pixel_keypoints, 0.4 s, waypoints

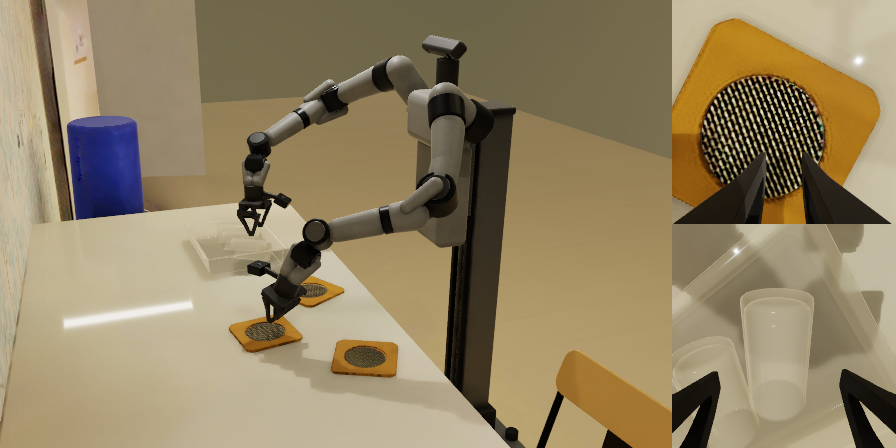R -240 11 2146, 1 94 33, -23 32 -92, 78. L -151 225 1743, -35 77 54, 57 -28 77, 22. Camera 852, 0 -94 -34

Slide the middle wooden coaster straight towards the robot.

R417449502425497504414515500 L453585500443634498434642501
